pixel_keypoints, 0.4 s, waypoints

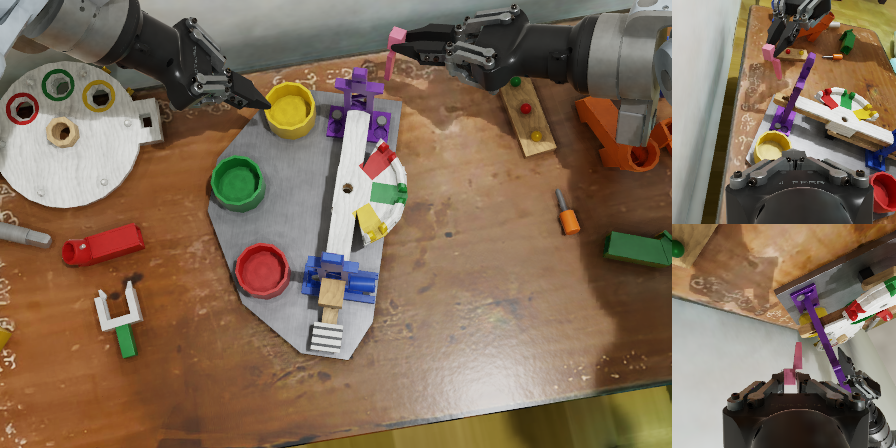R 69 -182 809, -87 -17 46, -41 76 -51, 15. L -74 -122 823, 66 26 71, 14 88 -46, 0. Camera 864, -2 -23 -97

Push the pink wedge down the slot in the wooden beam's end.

R666242507550232492545256504 L336251500430334500428310500
